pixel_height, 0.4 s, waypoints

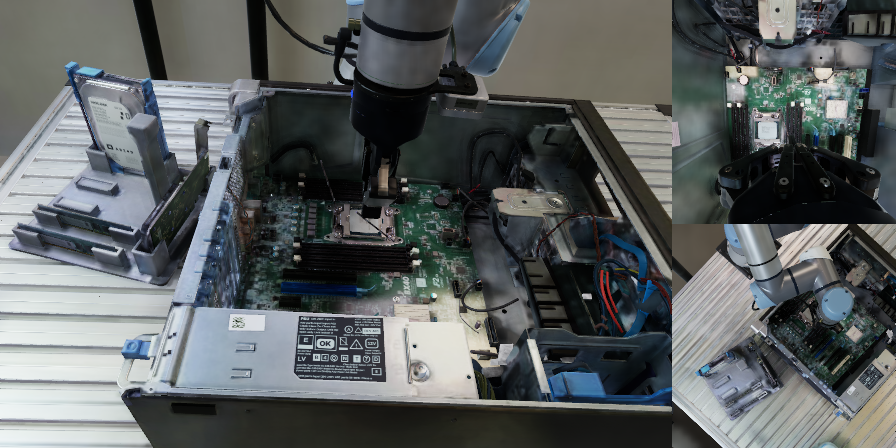R 64 376 401, 0 100 -1, -2 -1 -100, 0. Camera 473, 4 71 70, 100 -6 0

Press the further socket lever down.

R344228052500500500499
